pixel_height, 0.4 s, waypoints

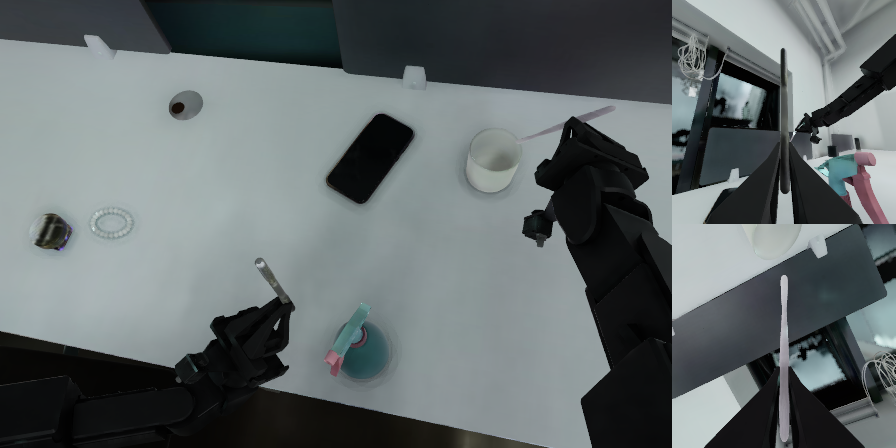R 221 583 357, 5 32 95, -87 -45 20, 9. L -143 635 163, 62 -63 48, 60 -1 -80, 9. Camera 830, -11 92 39, 99 12 0

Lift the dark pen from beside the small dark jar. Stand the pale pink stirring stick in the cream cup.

R566128216499490485491 L279300202502498499491
